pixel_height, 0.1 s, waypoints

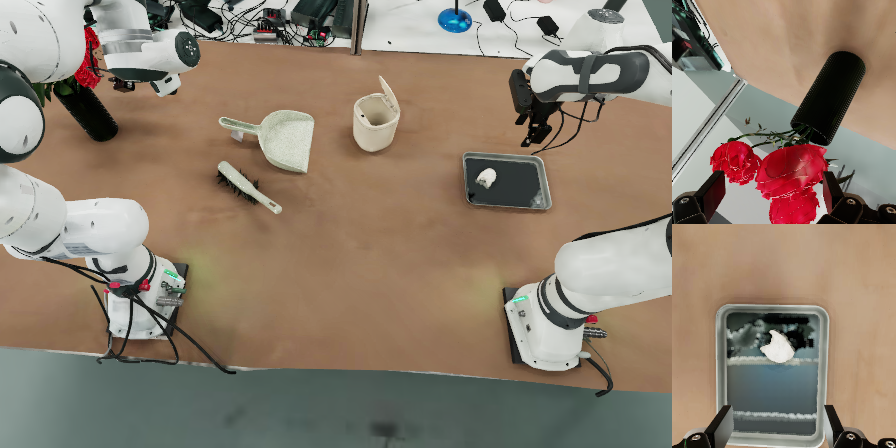R 529 828 700, -5 100 -2, 3 2 100, 76. L -574 715 827, -78 49 40, -14 49 -86, 78. Camera 1030, 1 89 45, 100 -1 0

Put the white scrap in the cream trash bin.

R512144163501471499499 L110073297493509525500
